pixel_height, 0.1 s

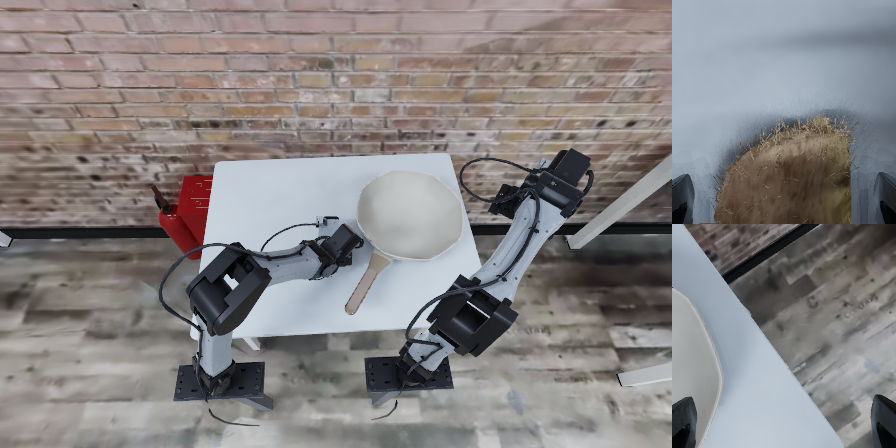R 421 689 433, 26 87 41, 85 0 -53, 87. L -18 923 464, -1 79 61, 100 1 1, 87. Camera 950, 1 86 51, 100 -1 0

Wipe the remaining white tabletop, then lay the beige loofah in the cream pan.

R519215261500500500501 L327248027500500500461
